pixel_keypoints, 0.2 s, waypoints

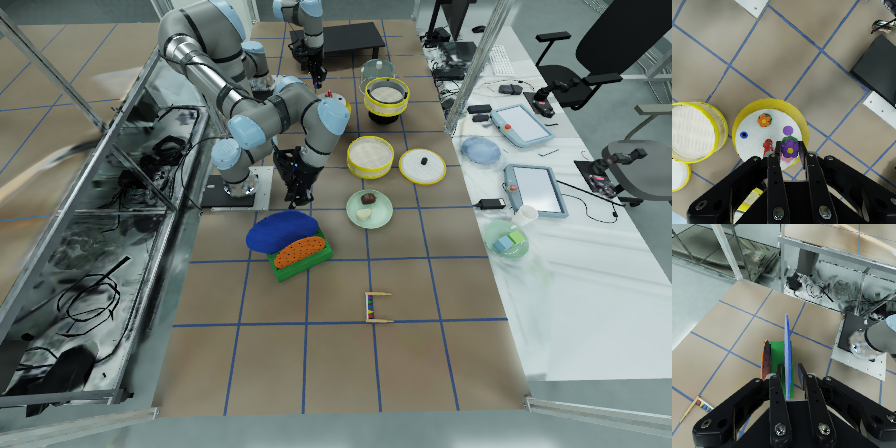R -139 -67 811, -45 61 65, -45 -78 43, 30. L -86 -646 1230, 1 49 87, -61 -69 40, 31. Camera 998, -1 -49 -87

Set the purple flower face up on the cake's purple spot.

R469424500457475503453460498 L479260518480297512483300522
